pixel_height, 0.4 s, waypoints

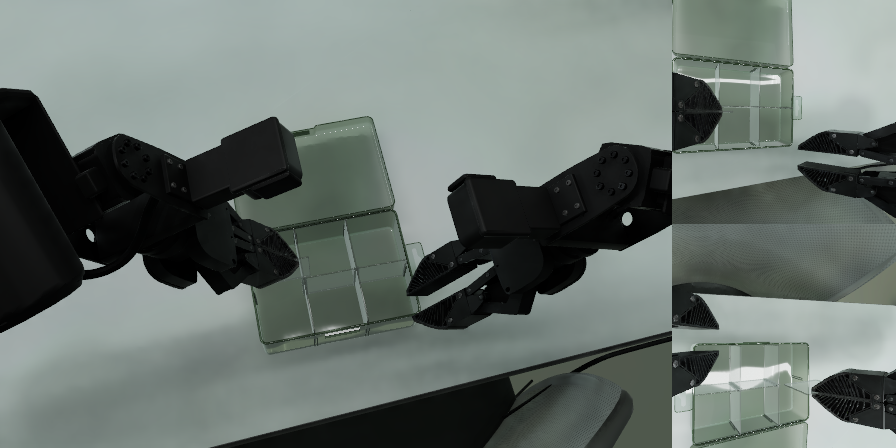R 82 742 234, -56 82 -12, -21 0 98, 21. L -50 721 257, 49 86 9, 21 -2 -98, 1. Camera 845, 0 93 38, 100 0 0

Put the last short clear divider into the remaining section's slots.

R426295104500500500499 L278268115501502501499
